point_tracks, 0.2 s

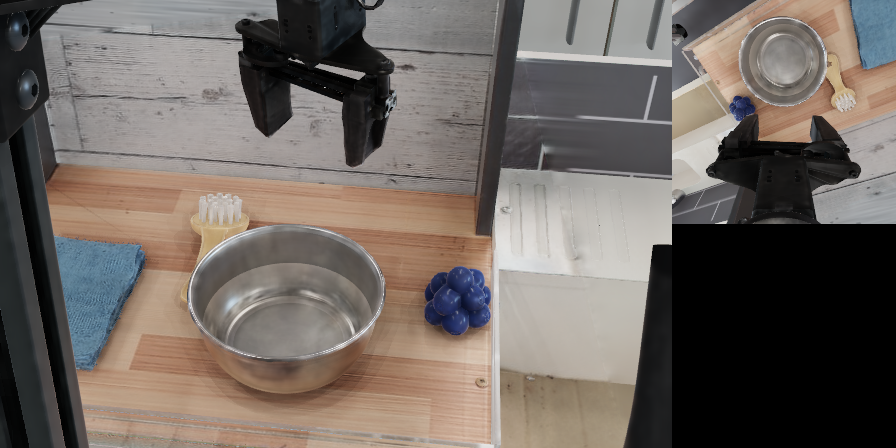R -11 -57 583, 5 77 64, -84 -32 44, 56. Camera 471, 0 -77 -64
0: (302.6, -75.0, 0.506)
1: (373.4, 143.9, 0.566)
2: (263.4, 107.1, 0.599)

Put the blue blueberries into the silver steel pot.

0: (371.2, -45.9, 0.510)
1: (423.0, 175.8, 0.566)
2: (324.9, 124.9, 0.607)
